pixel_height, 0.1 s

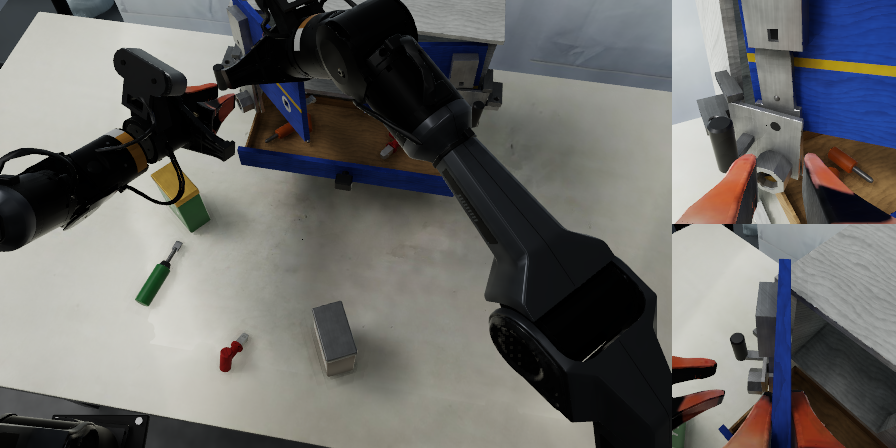R -68 418 456, -43 63 65, 84 1 54, 8. L -152 503 457, 54 31 78, 82 1 -57, 24. Camera 704, 1 88 47, 100 -1 0

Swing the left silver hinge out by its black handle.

R276051283499500499492 L218098201500500500499
